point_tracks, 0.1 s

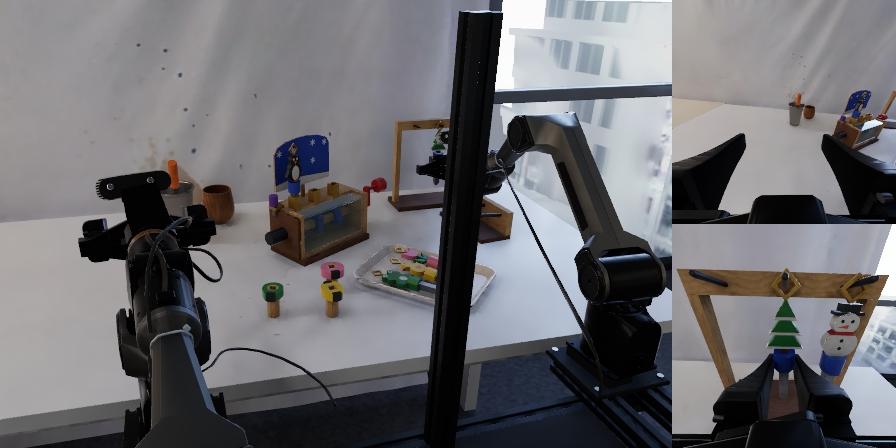R 250 -155 1389, -25 -30 92, 97 -10 23, 24. L -262 -4 781, -37 -26 89, 93 -16 33, 100. Camera 528, 0 -92 -40
0: (460.5, 171.0, 1.278)
1: (430.0, 161.2, 1.384)
2: (446.6, 159.8, 1.394)
10: (152.7, 247.1, 0.674)
11: (190.1, 214.2, 0.801)
12: (99.4, 228.0, 0.761)

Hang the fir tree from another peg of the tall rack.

0: (459.7, 171.2, 1.278)
1: (431.2, 161.0, 1.384)
2: (443.7, 160.1, 1.392)
10: (152.7, 247.0, 0.674)
11: (190.1, 214.2, 0.801)
12: (99.4, 228.0, 0.761)
